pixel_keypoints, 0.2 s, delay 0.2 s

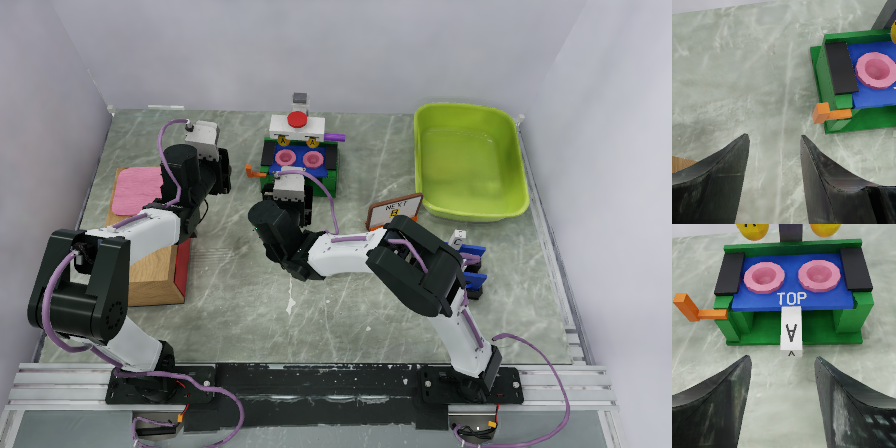R -102 -66 1002, 3 -76 65, 100 7 4, 49. L -260 -126 1002, 14 -61 78, 99 15 -5, 41. Camera 946, 4 -51 -86

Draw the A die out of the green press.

R450518519439455520472459518 L358460487392418488369411488
